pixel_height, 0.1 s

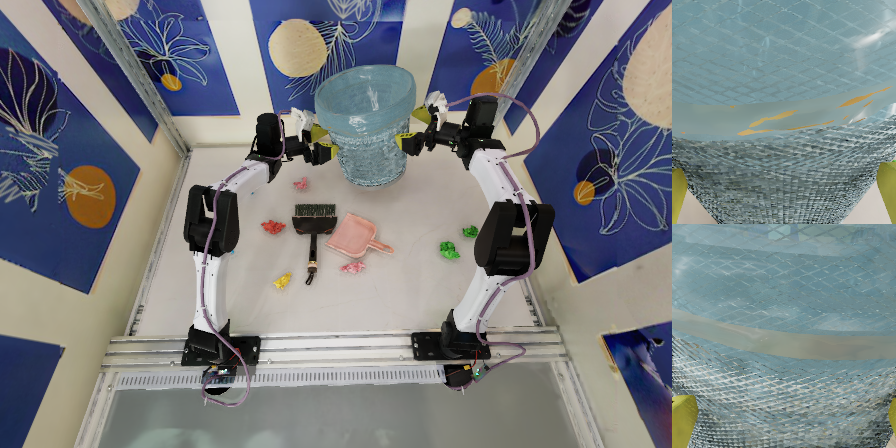R 188 546 632, -84 19 52, 52 -4 85, 96. L -21 612 650, 95 8 29, 30 -23 -93, 97. Camera 846, -1 86 51, 100 1 0

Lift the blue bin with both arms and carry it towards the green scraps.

R404127301499496501501 L333138249506502499500
